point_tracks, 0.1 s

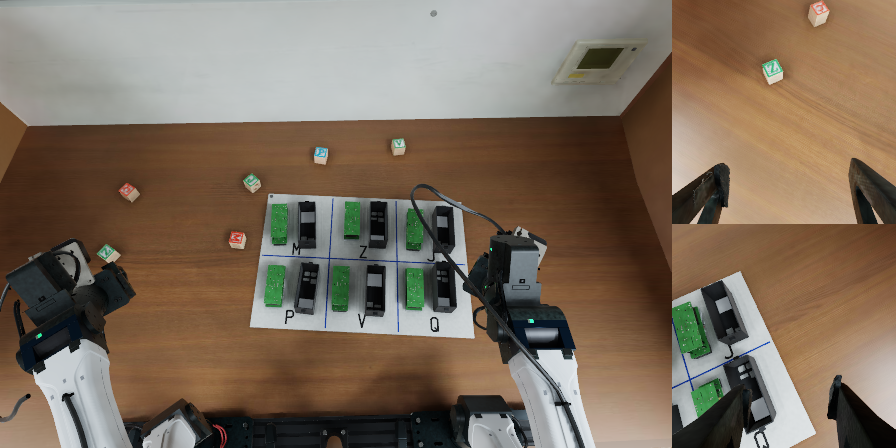R 290 87 759, 26 -18 95, 88 46 -15, 48. L -413 107 743, -32 -14 94, 85 -48 22, 69. Camera 899, 0 -45 -89
0: (504.6, 295.2, 0.645)
1: (479.4, 263.6, 0.764)
2: (514.4, 281.4, 0.754)
10: (86.2, 306.4, 0.630)
11: (126.1, 271.6, 0.752)
12: (77.1, 297.6, 0.733)

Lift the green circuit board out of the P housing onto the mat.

0: (545.2, 289.8, 0.647)
1: (514.5, 261.7, 0.767)
2: (551.9, 277.3, 0.753)
10: (83.9, 305.9, 0.625)
11: (122.5, 270.9, 0.747)
12: (72.0, 297.1, 0.725)
